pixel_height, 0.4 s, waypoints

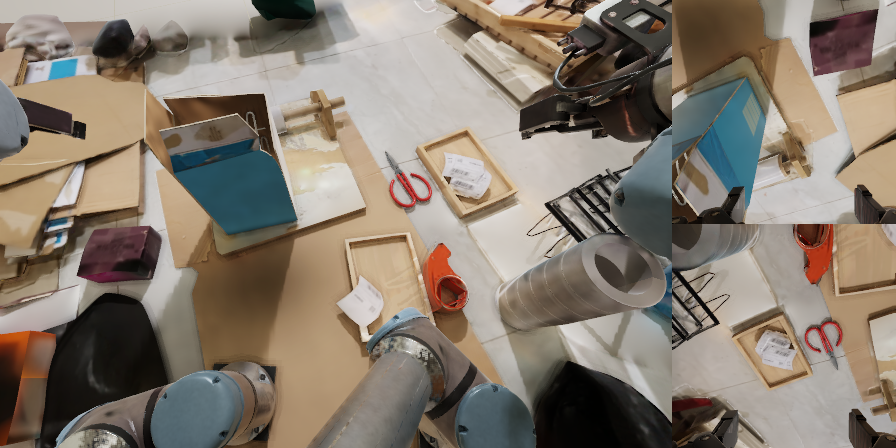R 291 335 291, 4 87 49, -100 1 5, 87. L -425 347 320, 7 89 45, -99 1 12, 88. Camera 760, -2 91 42, 100 3 0

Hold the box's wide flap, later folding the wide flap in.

R559130425500500500501 L099136401497562493500
